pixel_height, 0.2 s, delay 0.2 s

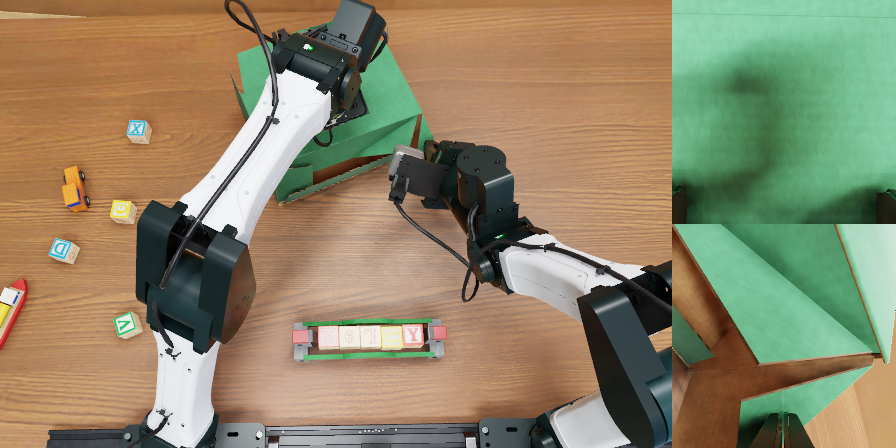R 133 768 389, -27 46 85, 27 -80 53, 0. L -40 721 424, -14 91 39, 92 -2 39, 77. Camera 882, -1 94 33, 100 1 0

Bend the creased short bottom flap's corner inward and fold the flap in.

R437153131501500502500 L316118146496501500501
